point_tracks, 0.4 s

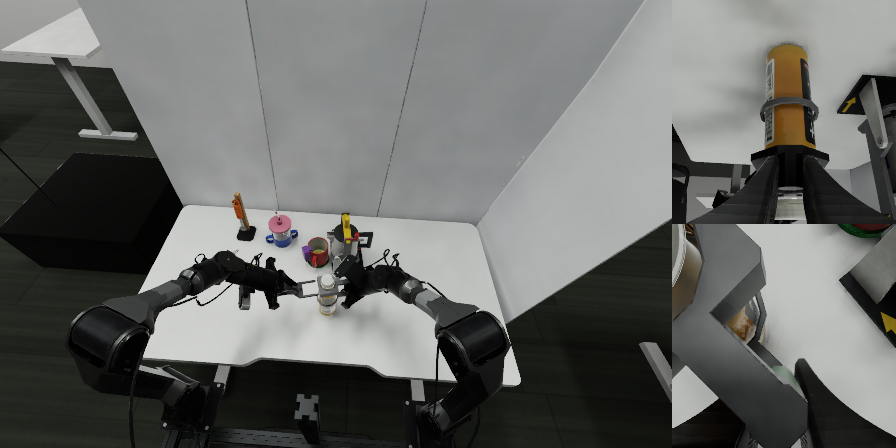R 32 196 908, -44 32 84, 56 -63 54, 16. L -121 178 835, 66 36 66, -19 -77 61, 13. Camera 938, 3 -63 -77
0: (368.0, 283.2, 0.807)
1: (343.5, 293.9, 0.898)
2: (350.0, 285.0, 0.917)
10: (255.9, 277.9, 0.756)
11: (291.4, 283.0, 0.846)
12: (292.7, 293.9, 0.825)

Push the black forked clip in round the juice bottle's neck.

0: (367.9, 283.1, 0.807)
1: (345.0, 291.9, 0.902)
2: (348.6, 287.0, 0.913)
10: (260.2, 277.5, 0.757)
11: (295.7, 284.6, 0.842)
12: (296.6, 291.0, 0.829)
